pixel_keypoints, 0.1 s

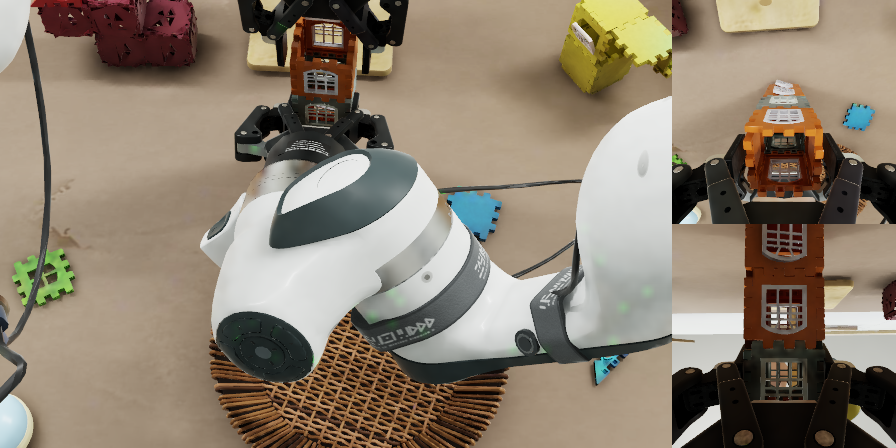R -11 -115 941, 10 -58 81, -99 -9 6, 54. L -10 -147 890, 0 51 86, 99 11 -6, 72. Camera 867, 0 -51 -86

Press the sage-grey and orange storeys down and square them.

R473421500507322501470318499 L486123499542262499436247500
